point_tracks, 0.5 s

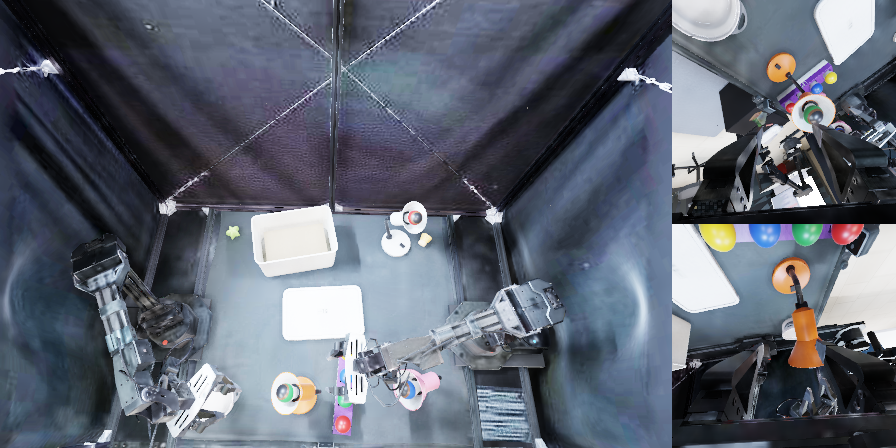R -13 366 935, -56 43 71, -4 84 -55, 62. L -243 403 864, 50 36 79, 55 -84 3, 59. Camera 1230, 3 -44 -90
0: (360.3, 364.6, 0.850)
1: (331.6, 355.8, 0.957)
2: (329.9, 391.0, 0.912)
10: (186.2, 402.5, 0.769)
11: (238.6, 387.0, 0.865)
12: (219.2, 416.6, 0.862)

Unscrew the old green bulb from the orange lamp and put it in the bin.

0: (352.4, 377.3, 0.852)
1: (322.1, 366.1, 0.956)
2: (324.3, 402.1, 0.918)
10: (175.8, 418.1, 0.738)
11: (233.2, 403.0, 0.827)
12: (211.8, 424.3, 0.838)
